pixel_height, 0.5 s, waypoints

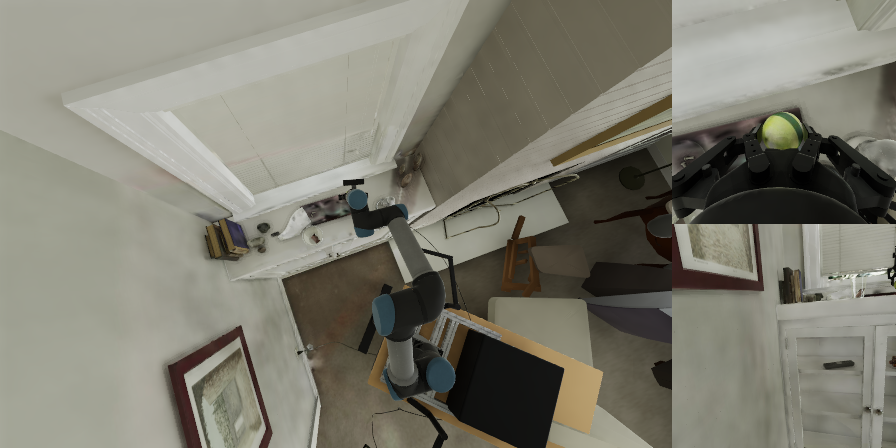R 80 1332 389, -2 94 33, 100 0 8, 61. Camera 1393, 0 98 18, 100 0 0

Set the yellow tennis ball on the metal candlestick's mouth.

R361199160501500500460
